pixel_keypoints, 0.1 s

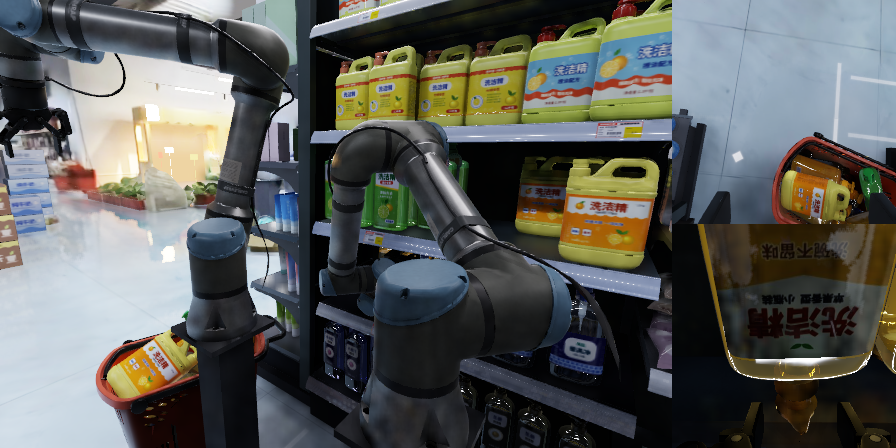R 278 85 1215, 58 -51 63, -78 -13 61, 52. L -713 -165 800, -24 85 47, 53 -29 80, 88. Camera 538, 0 -98 -21

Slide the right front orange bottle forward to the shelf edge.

R562565507589538504567532509 L193320500229392500173401500
